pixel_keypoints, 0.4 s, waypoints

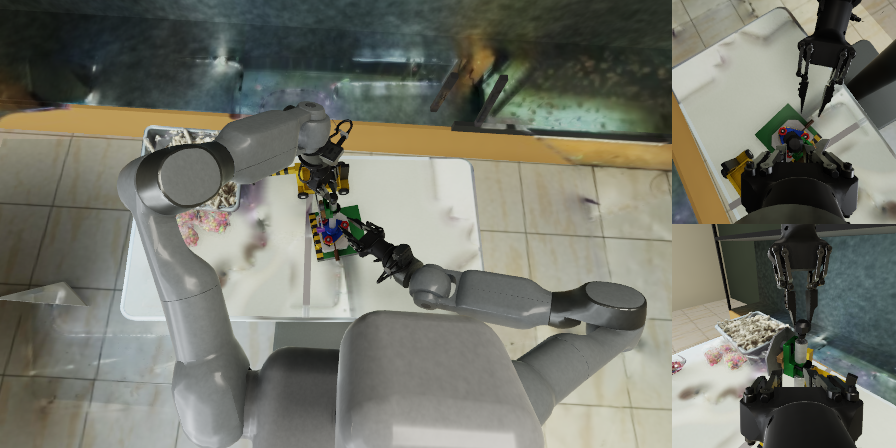R 25 -1 1140, -65 -47 60, 71 -67 23, 33. L -12 -76 1113, 20 44 87, -54 80 -28, 25. Camera 1388, 1 -31 -95

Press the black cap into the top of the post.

R540532500501511499517489501 L486424505494464507498456501
